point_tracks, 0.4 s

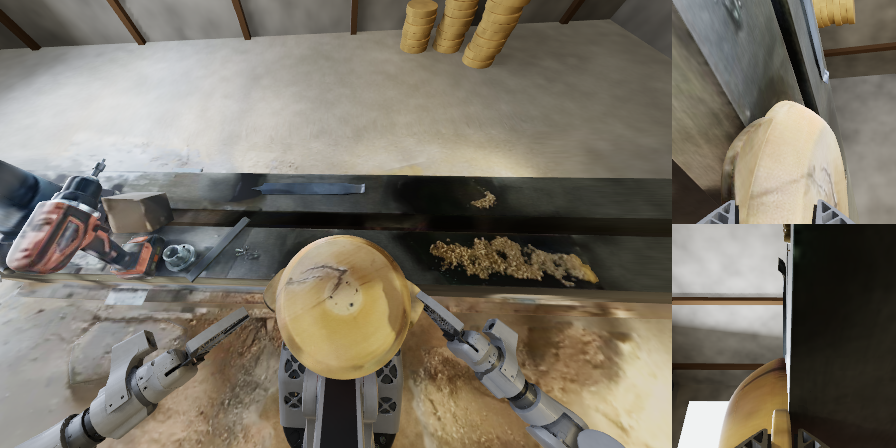R 221 192 525, -67 -65 35, 2 46 89, 11. L -219 213 467, 71 -46 54, 24 -56 -79, 37. Base. Camera 563, -2 -46 -89
0: (462.7, 337.4, 0.483)
1: (423.6, 297.2, 0.511)
2: (419.4, 298.8, 0.539)
10: (183.0, 359.0, 0.403)
11: (239.2, 314.0, 0.445)
12: (242.6, 319.0, 0.490)
base: (0.000, 0.000, 0.000)

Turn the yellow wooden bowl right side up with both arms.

0: (462.6, 337.4, 0.483)
1: (422.7, 297.5, 0.516)
2: (420.0, 298.6, 0.534)
10: (213.1, 344.3, 0.481)
11: (253.9, 306.7, 0.497)
12: (261.0, 309.7, 0.547)
